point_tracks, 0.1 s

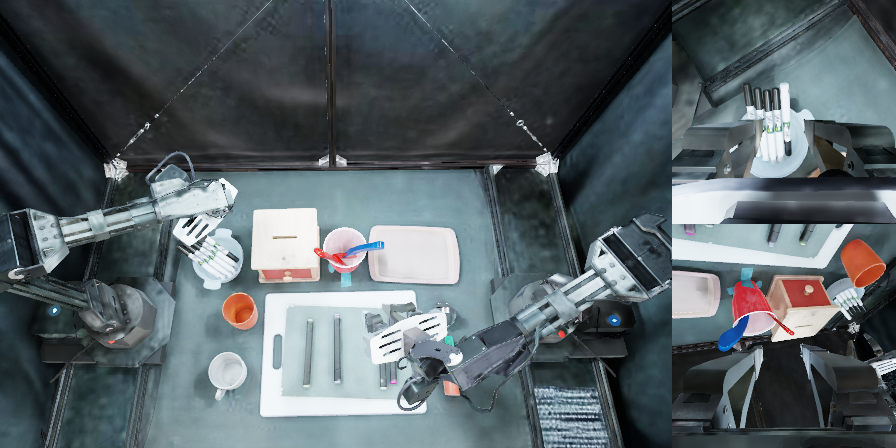R 71 161 818, -45 -17 88, -89 19 -42, 29. L -290 1 976, -40 15 90, 54 -75 37, 35. Camera 1061, 0 -42 -91
0: (414.6, 337.8, 0.713)
1: (386.4, 308.4, 0.829)
2: (363.4, 315.6, 0.808)
10: (211.2, 214.8, 0.868)
11: (211.1, 214.9, 0.986)
12: (194.6, 233.9, 0.966)

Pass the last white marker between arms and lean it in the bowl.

0: (414.5, 337.8, 0.713)
1: (386.4, 308.2, 0.829)
2: (363.3, 315.5, 0.808)
10: (209.8, 211.2, 0.853)
11: (211.4, 211.1, 0.972)
12: (194.8, 231.0, 0.953)
